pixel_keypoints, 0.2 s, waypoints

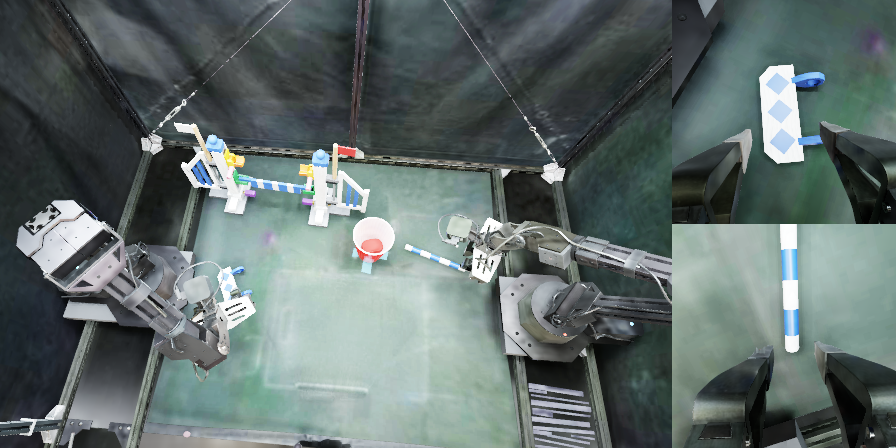R 321 91 978, -25 31 92, 39 -84 39, 31. L -266 170 935, -15 -34 93, 91 -41 0, 53. Camera 984, 1 -42 -91

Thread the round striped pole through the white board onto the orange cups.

R657536501625566502629543499 L383647509403593506374614506
